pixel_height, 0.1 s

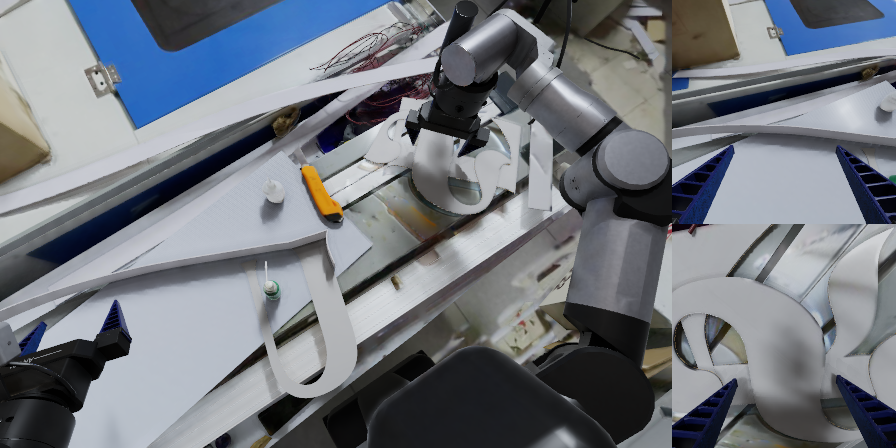R 226 753 417, 0 100 1, 96 0 -29, 102. L -369 554 35, -23 58 78, 96 -1 29, 103. Camera 784, 0 95 30, 100 0 0

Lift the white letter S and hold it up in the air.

R436148025500500500501
